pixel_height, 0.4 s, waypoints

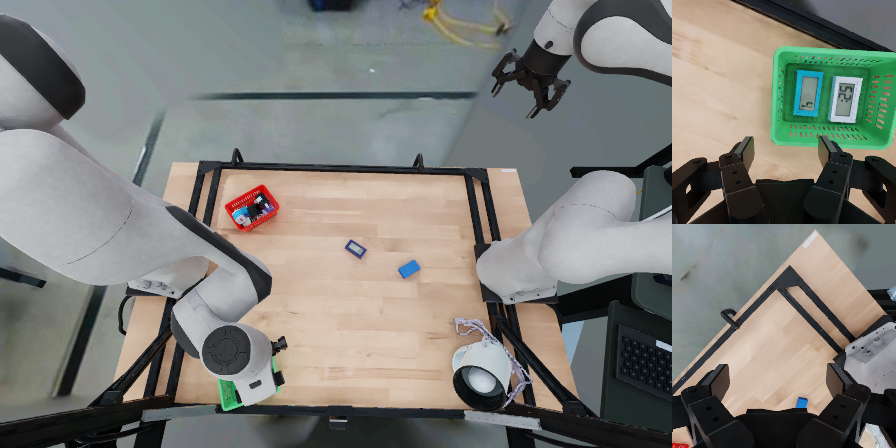R 414 532 547, 0 100 0, 70 0 -72, 85. L -165 827 25, -4 100 1, -93 -3 -38, 59. Camera 930, 2 91 41, 100 -2 0

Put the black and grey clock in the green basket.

R513104398 L305301101498471499501
